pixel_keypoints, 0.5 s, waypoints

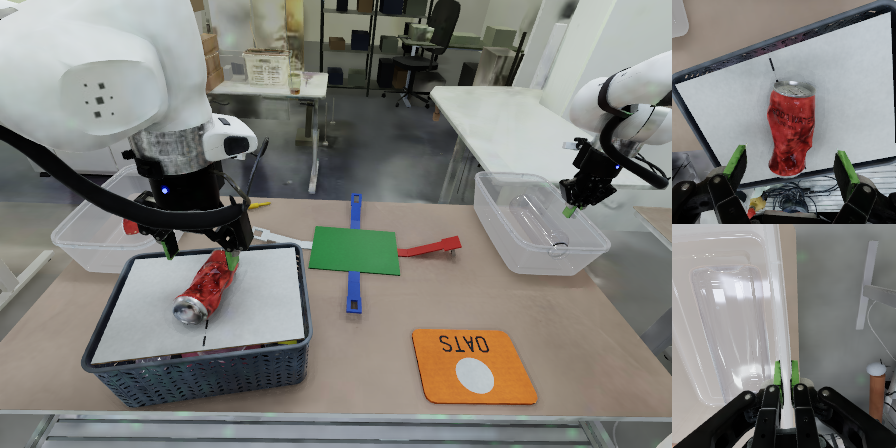R 595 -30 840, -10 79 61, 99 8 7, 10. L -194 54 486, -5 79 62, 99 13 -9, 84. Camera 555, 5 -79 -61

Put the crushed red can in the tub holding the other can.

R758423505729485506737485505 L350456493403566493336552491
